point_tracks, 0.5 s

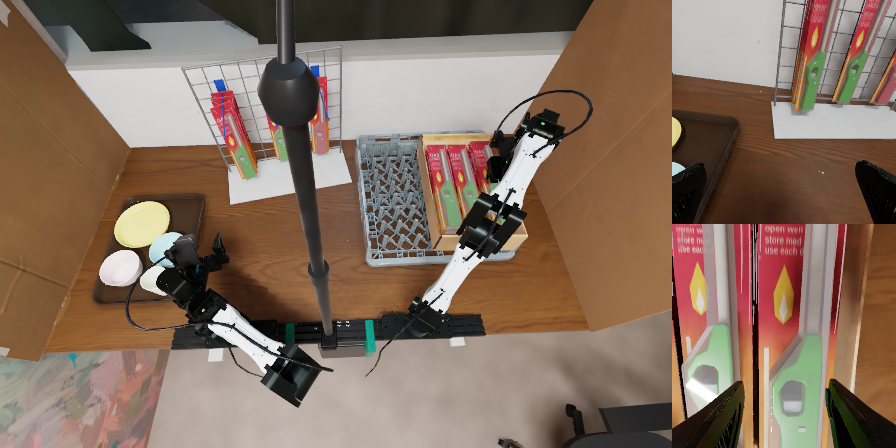R 471 -131 928, 6 25 97, 100 -6 -4, 49. L -365 43 872, -10 -79 60, 99 -16 -6, 91. Camera 976, -1 -49 -87
0: (517.3, 161.0, 0.812)
1: (484.9, 179.8, 0.929)
2: (509.1, 178.3, 0.926)
10: (195.8, 278.7, 0.800)
11: (222.8, 236.4, 0.869)
12: (184.0, 242.8, 0.876)

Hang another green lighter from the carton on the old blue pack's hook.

0: (519.1, 162.8, 0.833)
1: (485.8, 183.1, 0.947)
2: (509.4, 182.0, 0.947)
